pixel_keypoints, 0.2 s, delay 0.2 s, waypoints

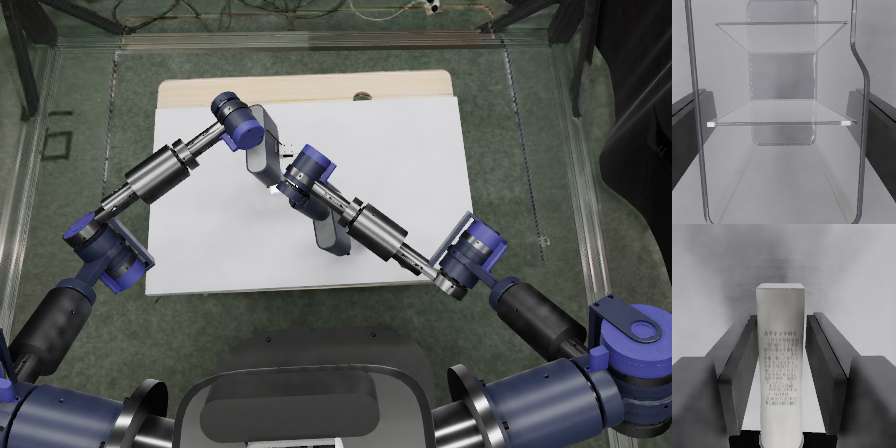R 37 18 1389, 40 25 88, -17 -93 34, 22. L -125 -132 1399, 27 30 92, 10 94 -33, 63. Camera 1360, -1 -34 -94

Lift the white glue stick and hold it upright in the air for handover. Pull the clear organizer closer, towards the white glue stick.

R494520496521533497516516494 L436395496455448497454405495
